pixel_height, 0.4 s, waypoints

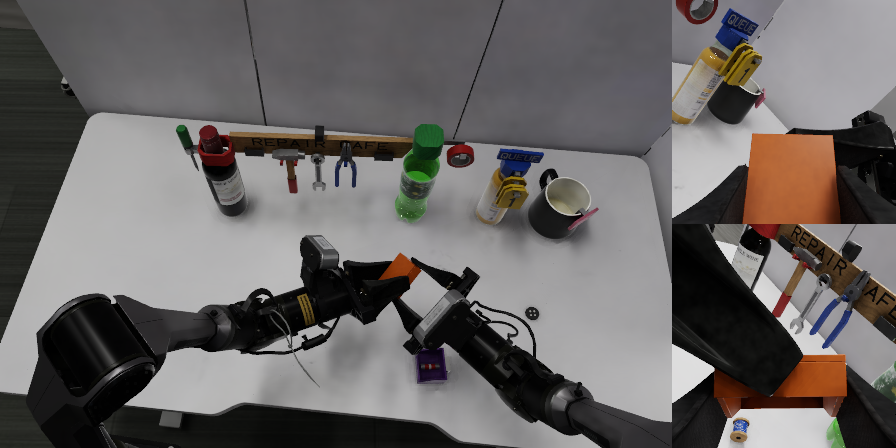R 104 741 288, -65 20 74, 62 -43 66, 54. L 83 736 293, 93 9 37, 34 -62 -71, 46. Camera 938, 0 89 46, 100 0 0

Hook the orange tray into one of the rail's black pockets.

R406281197500500500489 L393277202500500500522
